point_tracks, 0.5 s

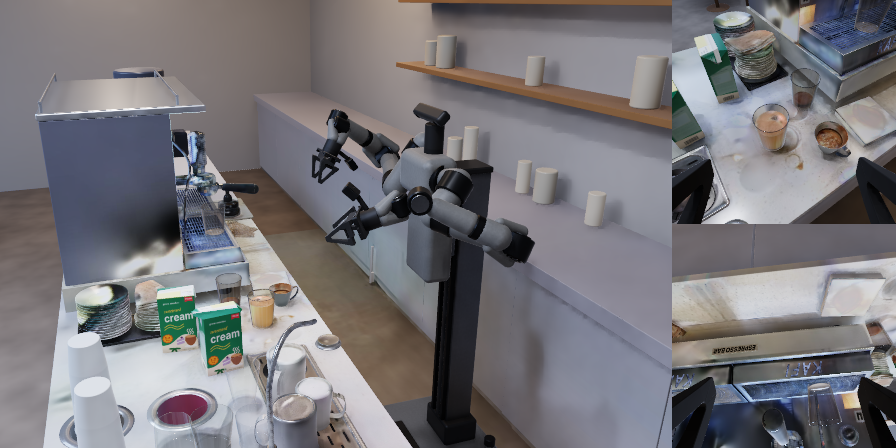R -61 -159 2100, -44 89 13, 26 27 -93, 89. L -6 21 1643, -90 31 32, 20 -34 92, 89. Base. Camera 873, 0 -94 -34
0: (333.4, 145.4, 2.084)
1: (314.2, 174.2, 2.151)
2: (321.8, 180.6, 2.049)
10: (374.8, 217.7, 1.605)
11: (337.7, 224.9, 1.693)
12: (329.3, 239.5, 1.593)
base: (0.000, 0.000, 0.000)

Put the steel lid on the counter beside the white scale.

0: (333.3, 145.4, 2.084)
1: (314.2, 174.2, 2.150)
2: (321.8, 180.6, 2.049)
10: (374.8, 217.6, 1.605)
11: (337.7, 224.9, 1.693)
12: (329.3, 239.5, 1.593)
base: (0.023, 0.010, -0.001)
